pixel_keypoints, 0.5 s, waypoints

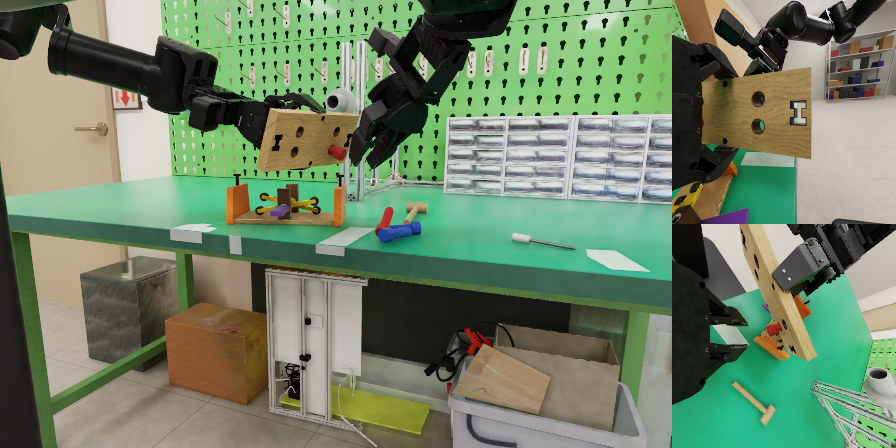R 49 -114 781, -46 65 61, 82 4 57, 31. L -33 -144 785, 89 39 -23, -29 88 37, 96. Camera 172, 0 -98 -19

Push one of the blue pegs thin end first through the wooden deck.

R558335448520425475552438441 L422342500475407490487346510
